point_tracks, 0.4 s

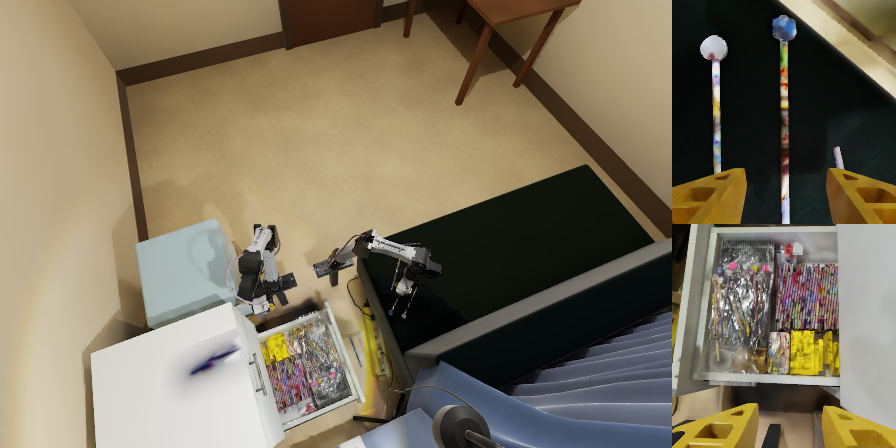R -286 350 1383, 22 84 49, -93 34 -16, 32. L 315 302 1591, -22 75 62, -87 -44 22, 40. Camera 1914, 0 -46 -89
0: (256.0, 287.7, 1.325)
1: (272.0, 307.5, 1.387)
2: (259.8, 312.3, 1.379)
10: (412.5, 271.5, 1.516)
11: (397.4, 285.5, 1.597)
12: (409.1, 291.6, 1.584)

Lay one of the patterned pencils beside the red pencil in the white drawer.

0: (256.1, 287.7, 1.325)
1: (272.0, 307.6, 1.387)
2: (260.0, 312.3, 1.379)
10: (408.9, 277.9, 1.538)
11: (394.2, 291.2, 1.619)
12: (405.7, 297.3, 1.606)
